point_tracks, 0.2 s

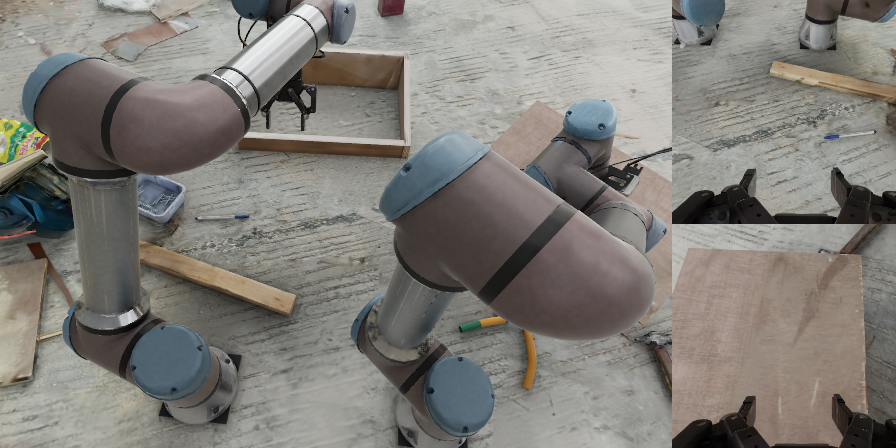R 544 -33 922, 41 45 79, -63 77 -11, 76. L -119 -227 972, -5 88 47, -100 -7 1, 76. Camera 920, 3 -53 -85
0: (583.2, 180.3, 0.827)
1: (591.5, 192.9, 0.928)
2: (567.3, 225.5, 0.917)
10: (285.4, 74.2, 0.916)
11: (265.4, 126.4, 0.973)
12: (305.8, 129.0, 0.971)

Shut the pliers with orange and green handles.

0: (590.2, 199.4, 0.809)
1: (598.6, 217.2, 0.906)
2: (562.8, 241.5, 0.905)
10: (285.4, 74.2, 0.916)
11: (265.3, 126.4, 0.973)
12: (305.9, 129.0, 0.971)
